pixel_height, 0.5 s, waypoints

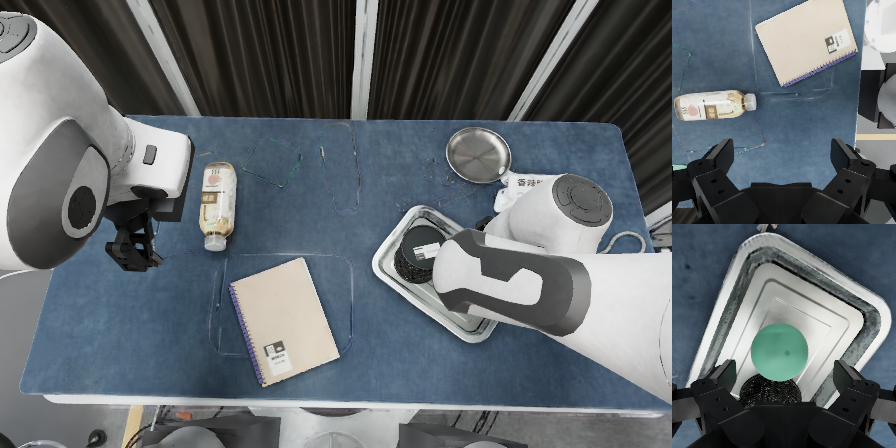R 233 781 217, -11 99 3, -19 1 -98, 85. L -237 561 215, 0 100 -3, -5 -3 -100, 85. Camera 854, -1 93 37, 100 1 0

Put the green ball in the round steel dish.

R465273034498499498501
